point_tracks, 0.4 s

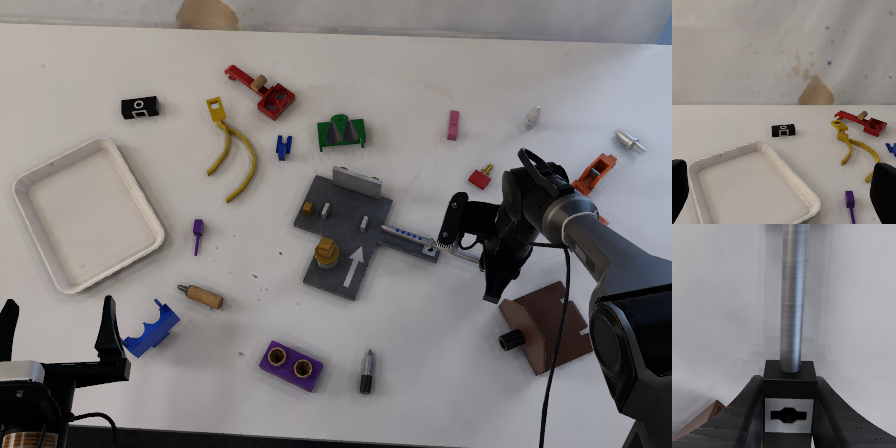R 234 60 896, 3 45 89, 36 -84 41, 24. L -308 98 683, -6 -85 52, 100 -2 7, 100. Camera 873, -2 -43 -90
0: (514.3, 229.0, 0.789)
1: (491.9, 278.4, 0.887)
2: (499.7, 252.4, 0.905)
10: (39.0, 421.0, 0.621)
11: (114.8, 309.5, 0.688)
12: (4.2, 313.3, 0.679)

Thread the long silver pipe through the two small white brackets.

0: (506.8, 230.8, 0.796)
1: (486.9, 271.1, 0.900)
2: (490.3, 259.2, 0.908)
10: (39.0, 421.0, 0.621)
11: (114.8, 309.5, 0.688)
12: (4.2, 313.2, 0.679)
